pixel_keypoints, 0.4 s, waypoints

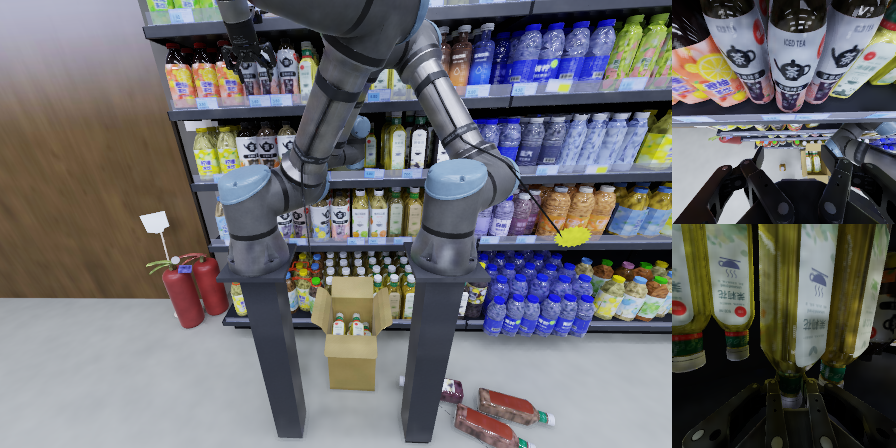R -52 -464 1188, -46 -38 81, -89 23 -39, 30. L -252 -453 837, 7 57 82, 100 -1 -8, 88. Camera 256, -4 -90 -43

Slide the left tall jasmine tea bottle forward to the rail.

R513353389503346393495347397
